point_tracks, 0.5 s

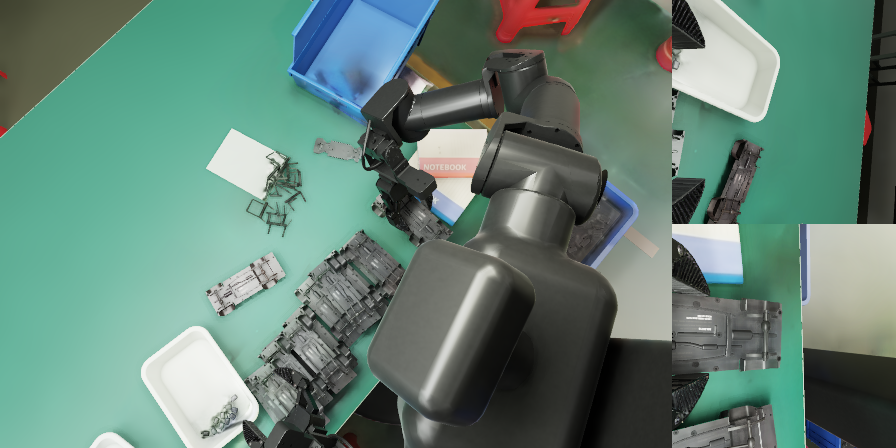R 197 -17 1158, 44 59 68, -71 69 -15, 68. L -156 343 953, -69 -30 66, 52 -84 16, 105. Camera 1224, 0 -21 -98
0: (399.3, 185.4, 1.077)
1: (428.3, 204.7, 1.164)
2: (403.7, 229.4, 1.152)
10: (296.8, 428.0, 0.874)
11: (275.7, 365.9, 0.963)
12: (242.0, 421.4, 0.942)

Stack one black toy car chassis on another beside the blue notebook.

0: (397.1, 185.9, 1.084)
1: (423.1, 206.6, 1.172)
2: (406.0, 225.4, 1.162)
